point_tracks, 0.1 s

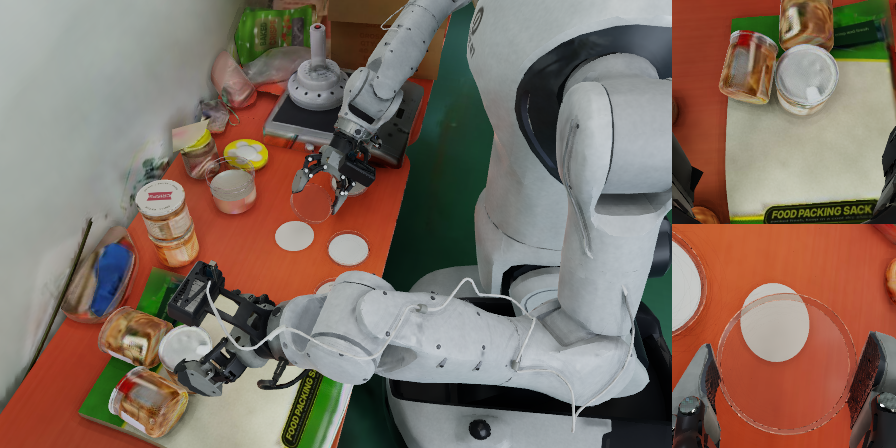R -45 -44 1111, -48 88 3, -83 -44 -34, 86. L -169 153 738, -77 17 62, 34 -71 62, 120. Camera 892, 0 -65 -76
0: (342.2, 149.4, 1.107)
1: (335.8, 213.9, 1.129)
2: (291.1, 190.1, 1.093)
10: (271.9, 334.2, 0.663)
11: (233.2, 296.7, 0.781)
12: (182.5, 385.1, 0.695)

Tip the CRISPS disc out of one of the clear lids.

0: (349.0, 144.4, 1.115)
1: (345.2, 208.3, 1.133)
2: (302.5, 188.4, 1.102)
